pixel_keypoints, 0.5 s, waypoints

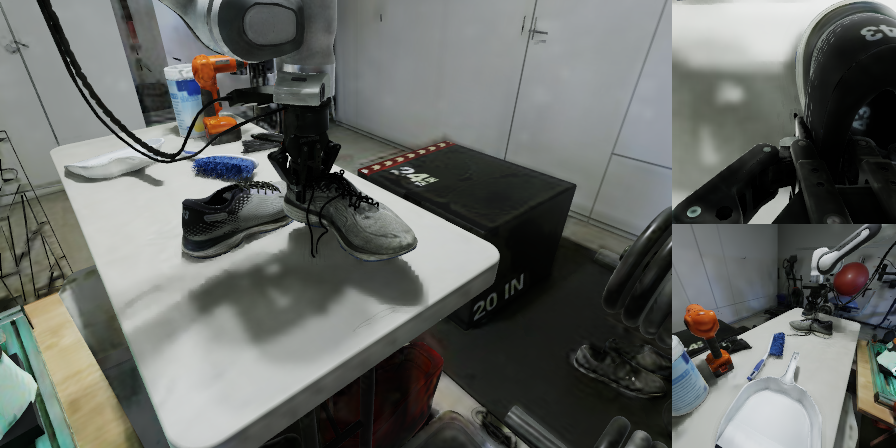R -53 -52 698, -3 87 48, 77 -29 57, 20. Camera 436, -3 -85 -53

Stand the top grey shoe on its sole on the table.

R470390528467488537476484519
